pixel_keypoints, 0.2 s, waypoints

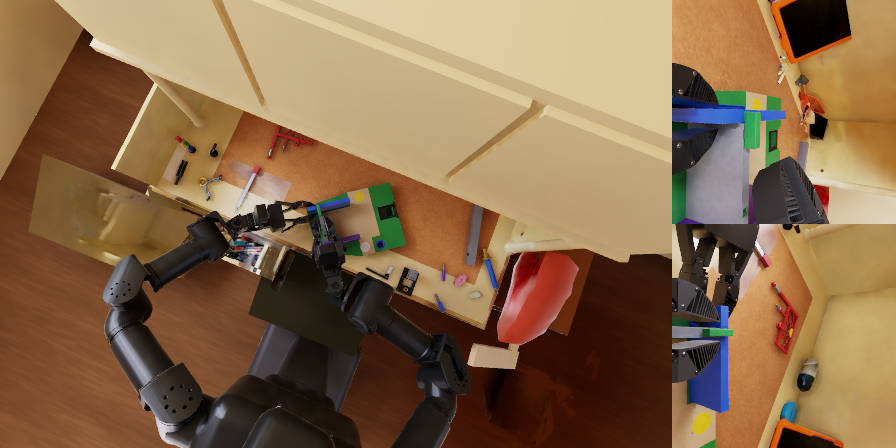R -43 -6 994, -22 -80 56, 97 -24 3, 18. L -78 -42 1070, 94 -19 29, 24 97 -11, 22. Camera 1126, 0 -12 -99

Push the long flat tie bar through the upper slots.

R494548500479500500493494500 L436492497475493496471469497
